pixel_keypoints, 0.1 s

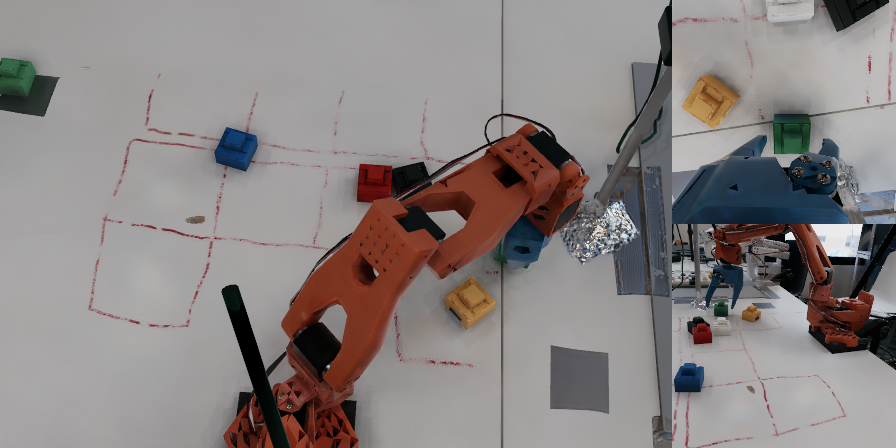R 168 19 830, 3 50 87, 25 -84 47, 46. Camera 763, 0 -47 -88

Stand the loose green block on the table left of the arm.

R701423511674572511685489508
